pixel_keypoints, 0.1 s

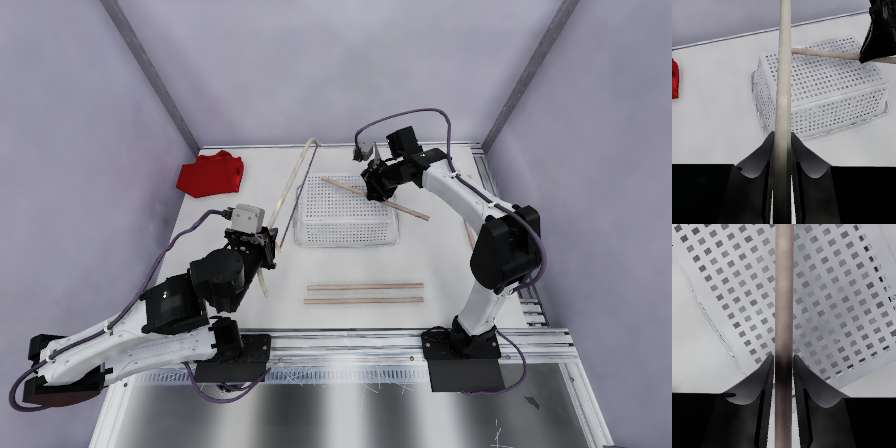R 102 -88 854, -57 11 81, 50 -74 45, 14. L -139 14 626, 28 -73 63, 96 23 -16, 10. Camera 860, -2 -51 -86

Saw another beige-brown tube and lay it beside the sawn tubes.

R549437492516459485518451478 L410579500441511502432508499
